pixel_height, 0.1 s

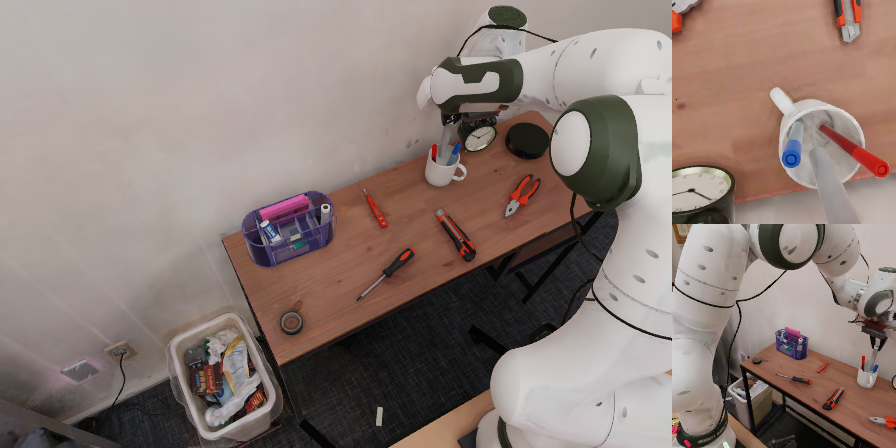R 275 841 821, -4 98 17, -97 0 -24, 20. Camera 1031, 0 85 53, 100 0 0

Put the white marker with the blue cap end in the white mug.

R448124177500500499480
